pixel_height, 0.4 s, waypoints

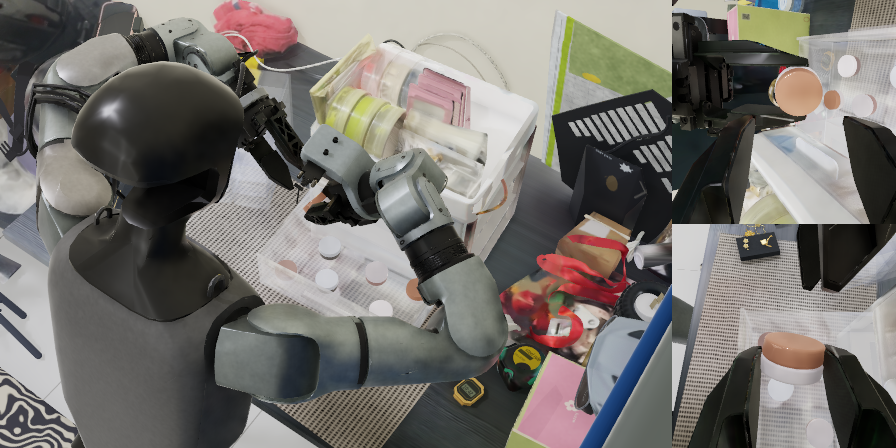R -20 856 666, -60 71 36, 52 0 86, 29. L -50 838 700, 58 48 -66, -43 87 25, 46. Camera 1093, 0 80 60, 100 0 0

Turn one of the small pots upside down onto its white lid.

R320206236500500501488 L313201237500500500501
